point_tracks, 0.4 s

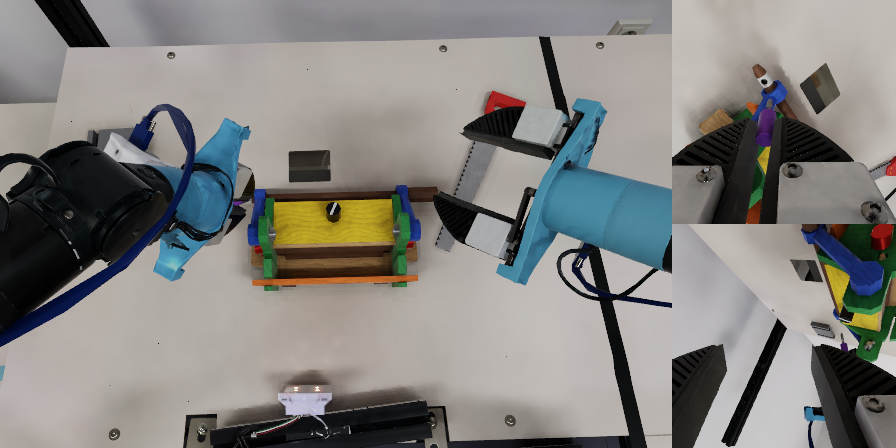R 126 -57 470, -62 -34 71, -39 92 10, 60. L -112 -27 543, 17 -6 98, 46 -88 -13, 11. Camera 619, 0 -34 -94
0: (580.0, 204.3, 0.385)
1: (478.6, 129.6, 0.466)
2: (445.2, 204.0, 0.474)
10: (190.3, 202.6, 0.424)
11: (245.2, 189.0, 0.541)
12: (233.5, 213.0, 0.545)

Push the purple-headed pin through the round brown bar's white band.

0: (579.9, 204.2, 0.385)
1: (478.6, 129.5, 0.466)
2: (445.1, 204.0, 0.474)
10: (194.8, 209.6, 0.439)
11: (243.1, 197.6, 0.556)
12: (235.5, 212.3, 0.559)
